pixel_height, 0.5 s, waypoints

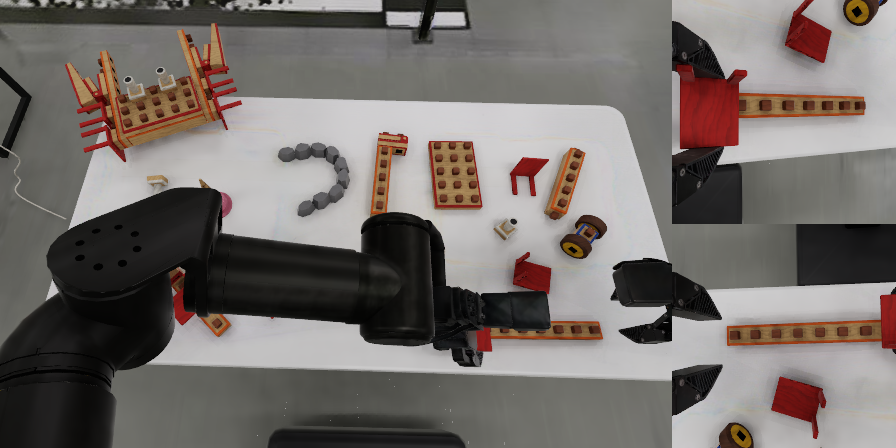R 452 620 109, 0 100 0, 1 0 100, 45. L 235 692 92, 50 87 0, -3 2 -100, 66. Camera 740, 0 92 39, 100 0 0

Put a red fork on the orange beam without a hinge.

R626314121500500500501 L475333044498498499459
